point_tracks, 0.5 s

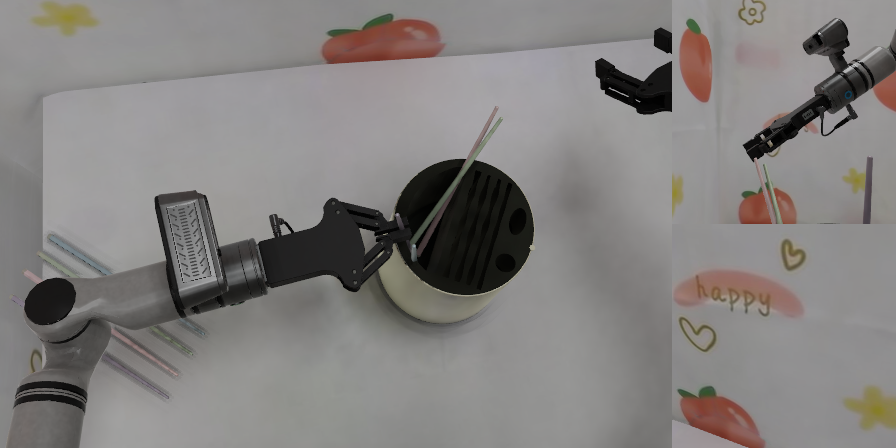R 297 -164 699, -38 -57 73, 88 -46 10, 62. L 62 6 684, 97 -25 7, 26 93 -25, 3. Camera 902, 0 -23 -97
0: (733.2, 113.1, 0.611)
1: (602.2, 75.5, 0.695)
2: (672.2, 39.0, 0.702)
10: (279.2, 261.4, 0.676)
11: (403.5, 241.6, 0.681)
12: (396.7, 218.9, 0.687)

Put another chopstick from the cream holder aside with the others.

10: (261.2, 239.2, 0.596)
11: (401.7, 215.1, 0.601)
12: (395.1, 193.4, 0.606)
